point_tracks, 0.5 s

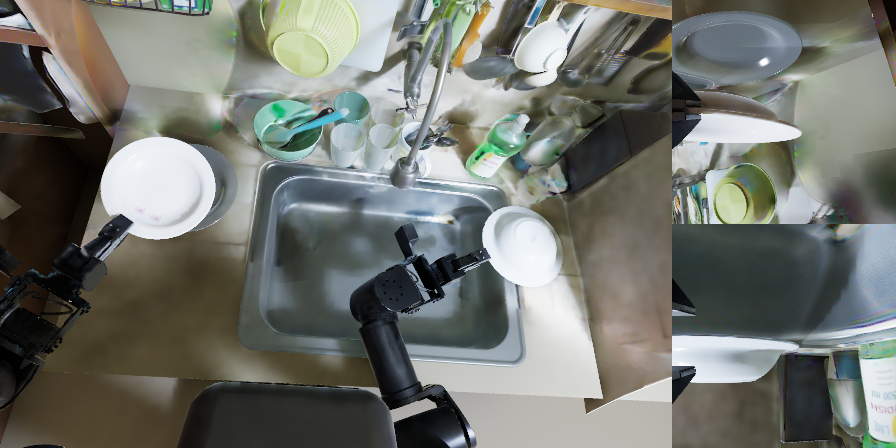R 328 80 914, 89 -26 37, 25 -41 -88, 39. L -384 3 715, 42 -74 53, 38 -39 -84, 4. Camera 847, 12 -37 -92
0: (436.9, 274.9, 0.870)
1: (471.2, 262.9, 0.940)
2: (485.7, 254.3, 0.888)
10: (71.1, 279.5, 0.651)
11: (122.2, 223.0, 0.705)
12: (123.2, 228.1, 0.725)

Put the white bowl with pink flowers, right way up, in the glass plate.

0: (436.8, 274.9, 0.870)
1: (471.0, 262.9, 0.941)
2: (485.7, 254.2, 0.888)
10: (89.6, 258.8, 0.680)
11: (138.8, 210.0, 0.747)
12: (139.7, 216.0, 0.763)
